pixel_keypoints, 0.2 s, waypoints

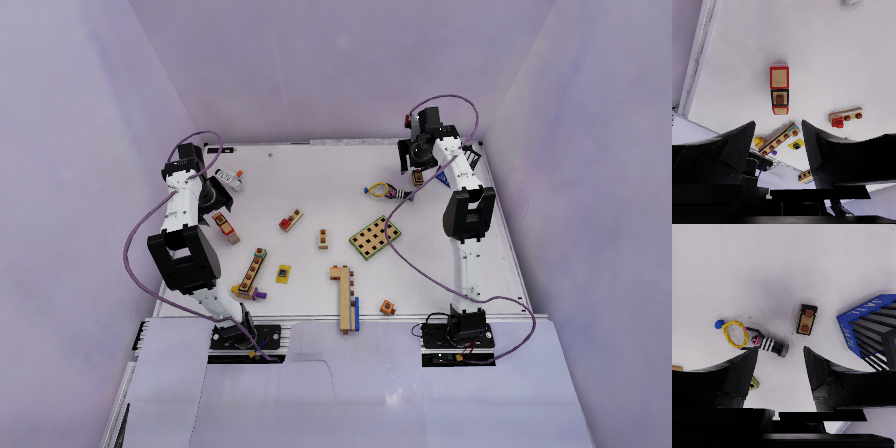R 268 -195 1088, -12 4 99, 98 -14 13, 72. L -370 -27 959, -18 30 94, 75 -58 32, 70. Camera 953, -2 -51 -86

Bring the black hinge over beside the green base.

R597400490574414496598412487 L374466500395474501368500498
